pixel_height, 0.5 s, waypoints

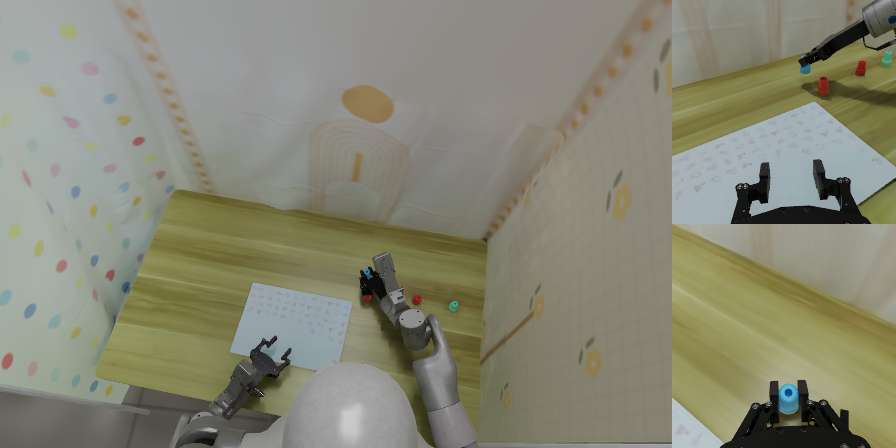R 110 1230 423, -36 57 74, 90 1 43, 17. L -121 1221 219, 60 25 76, 78 0 -62, 42. Camera 1300, 2 91 42, 100 -2 0

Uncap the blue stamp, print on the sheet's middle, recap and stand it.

R307310085500449500483 L280345078500499500501
